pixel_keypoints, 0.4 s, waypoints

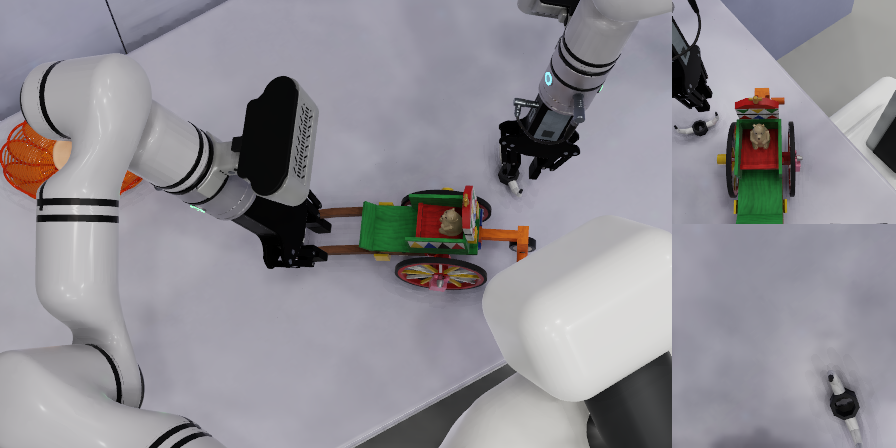R 214 -64 1211, -15 50 85, 99 14 10, 19. L -18 15 1023, 51 33 80, -12 94 -31, 23. Camera 1205, 0 -33 -94

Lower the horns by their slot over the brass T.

R689320533667424529694413528 L411459500479560499485490501
